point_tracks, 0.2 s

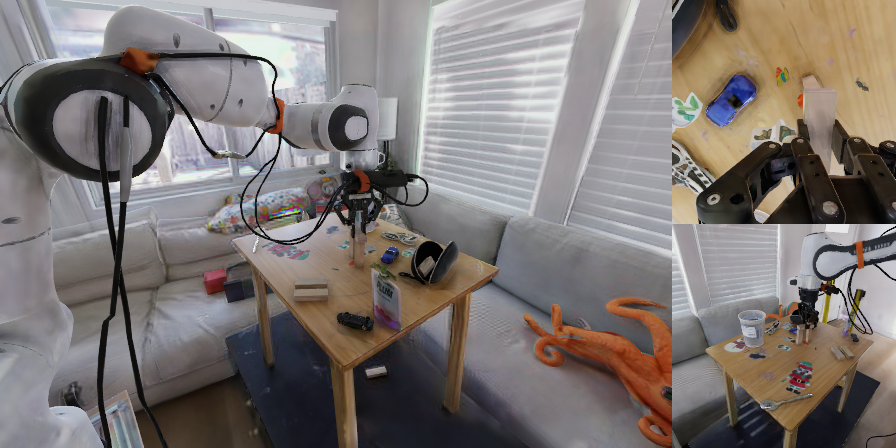R 58 22 752, 3 92 39, -97 11 -20, 25. Camera 402, -2 -92 -39
0: (358.3, 188.1, 0.705)
1: (366.2, 231.2, 0.756)
2: (350.0, 233.3, 0.747)

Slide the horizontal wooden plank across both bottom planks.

0: (357.8, 187.9, 0.704)
1: (361.0, 231.8, 0.752)
2: (353.7, 232.6, 0.748)
